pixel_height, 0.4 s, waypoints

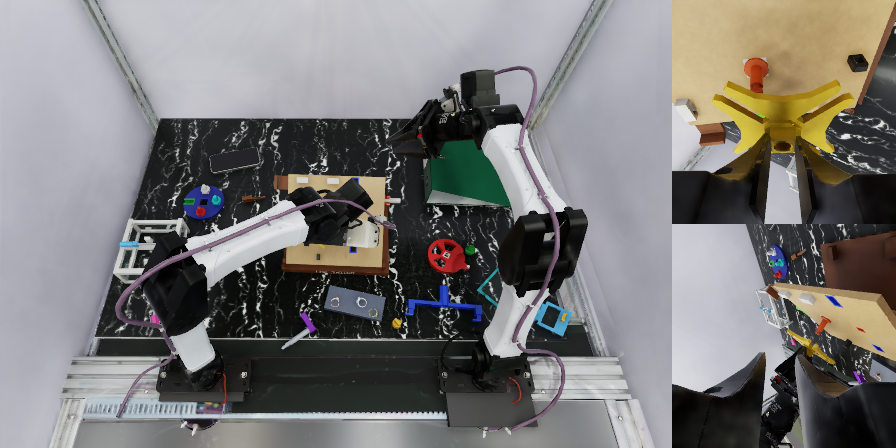R 124 683 608, -73 55 40, 48 83 -26, 24. L -60 803 472, 0 87 49, -8 49 -87, 20. Camera 968, -1 86 51, 100 1 0

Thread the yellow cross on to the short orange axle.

R397143280502501498499 L321219167511498495480
